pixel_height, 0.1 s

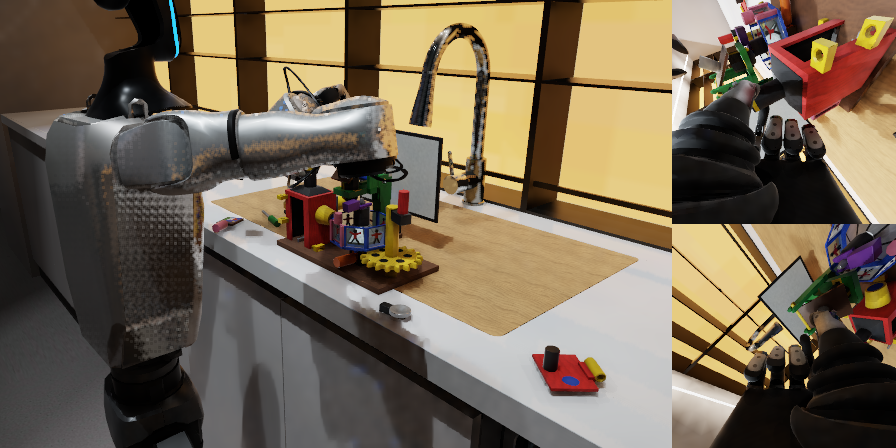R 12 167 861, 53 73 44, 5 49 -87, 24, tips -6 -76 142, -4 -115 143, 3 -82 91, 19 -84 92, 32 -91 85. L -47 240 969, 62 24 -75, 77 -2 63, 21, tips -2 85 137, -1 121 139, 6 89 85, 19 95 85, 32 100 78. Camera 378, 0 33 94, 100 0 0

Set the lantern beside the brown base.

R344143211500500500504t500500500i500500500 L311173138500500500479t500500500i500500500m500500500r500500500
